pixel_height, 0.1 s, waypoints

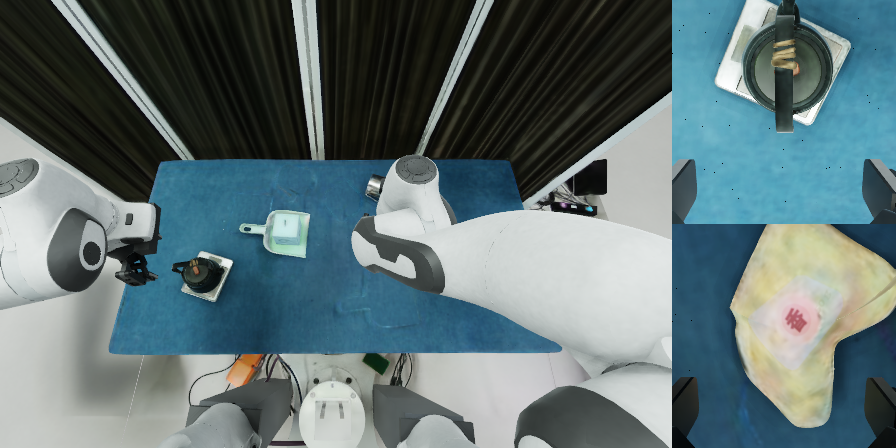R 137 756 284, 0 100 0, 98 0 -21, 85. L -397 644 194, 0 100 0, 13 0 -99, 85. Camera 845, 1 92 39, 100 -1 0

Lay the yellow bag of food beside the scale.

R384239073500499500500 L155257200500500500501
